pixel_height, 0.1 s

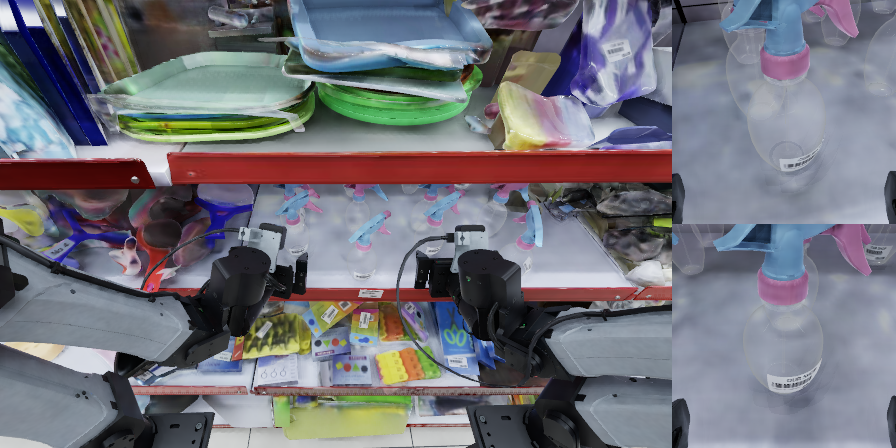R 215 462 365, -3 35 94, 100 -1 3, 97. L -112 460 369, 20 34 92, 98 2 -22, 98. Camera 546, 0 71 70, 100 0 0

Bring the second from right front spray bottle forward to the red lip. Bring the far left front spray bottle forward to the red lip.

R443256082500500500501 L280254086500500500501
